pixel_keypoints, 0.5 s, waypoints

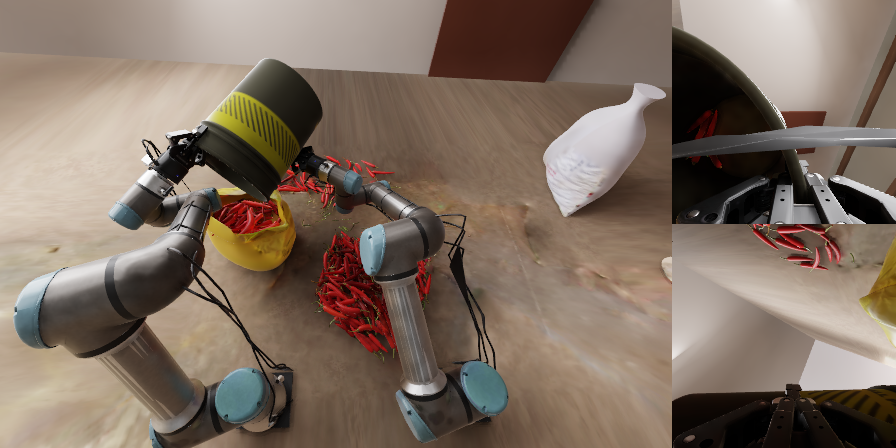R -186 -278 1031, -82 -44 36, -53 82 -20, 0. L -372 -263 739, 54 -81 22, -18 -38 -91, 8. Camera 985, 0 -62 -79

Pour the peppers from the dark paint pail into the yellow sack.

R476409486453389486451395487 L338418503362365501368371491
